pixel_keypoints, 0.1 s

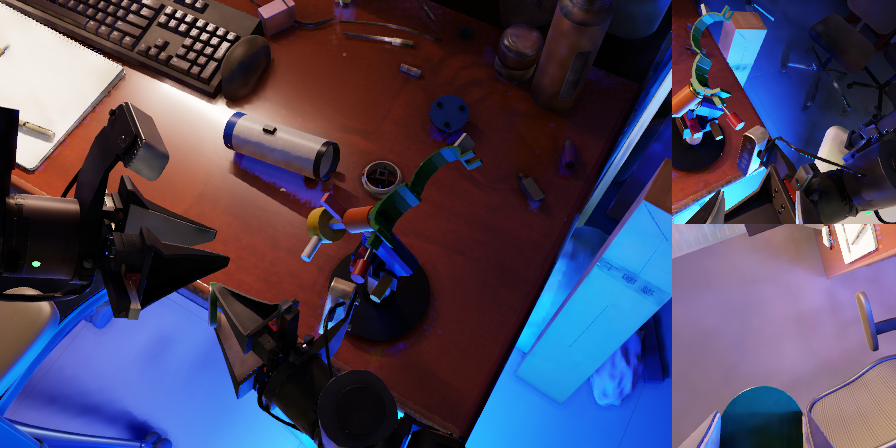R -107 80 684, -71 -60 37, -17 65 74, 41. L -102 19 570, 87 7 49, 38 53 -76, 35. Camera 879, -3 -48 -88

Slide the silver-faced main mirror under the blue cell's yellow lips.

R491755476403603484397622439 L209522500379564503364511497
